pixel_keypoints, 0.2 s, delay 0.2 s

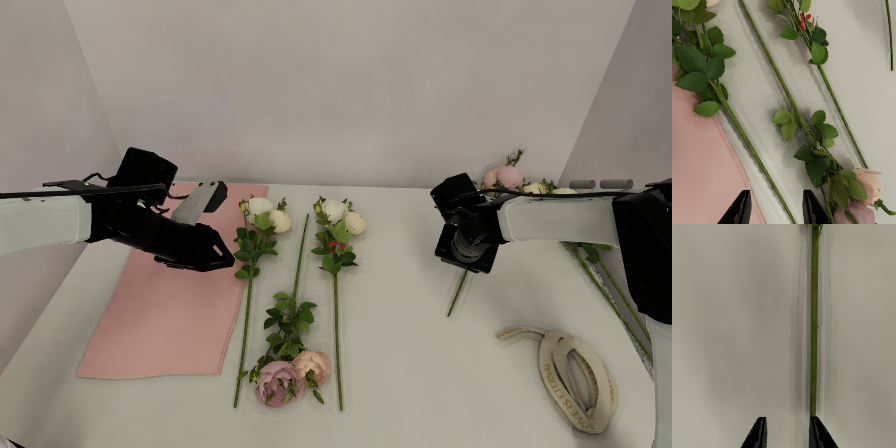R 250 64 876, 16 25 95, 92 32 -24, 27. L -192 60 736, 54 35 76, 81 4 -59, 32. Camera 691, 1 -75 -66

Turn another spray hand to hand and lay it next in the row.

R640526508620535509646549506 L326518500398555498376551502
